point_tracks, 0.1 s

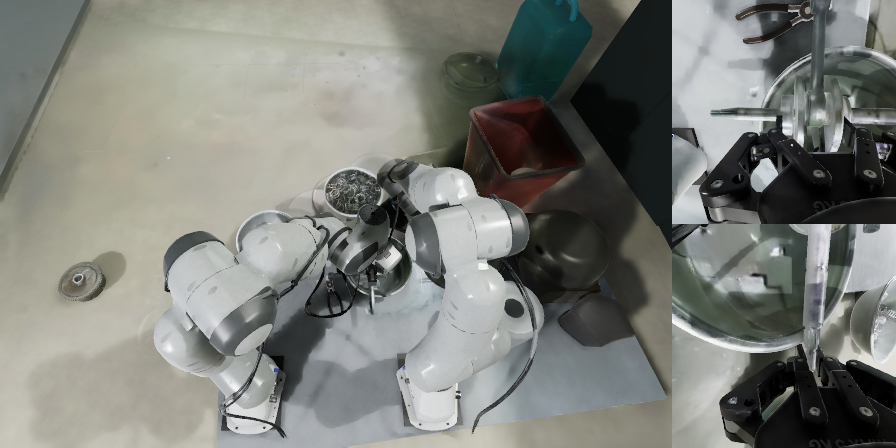R 105 22 1294, -60 51 62, -80 -28 -54, 14. L 109 153 1168, 5 52 85, -3 -85 52, 63. Camera 1217, 0 -50 -87
0: (388.8, 212.0, 1.221)
1: (369.1, 231.3, 1.304)
2: (362.0, 228.8, 1.285)
10: (371.1, 255.4, 1.066)
11: (369.1, 260.3, 1.190)
12: (371.0, 284.2, 1.147)

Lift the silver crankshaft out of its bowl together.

0: (388.5, 213.5, 1.224)
1: (367.8, 232.6, 1.303)
2: (363.5, 231.1, 1.292)
10: (370.7, 254.7, 1.067)
11: (369.1, 259.5, 1.191)
12: (370.9, 283.2, 1.149)
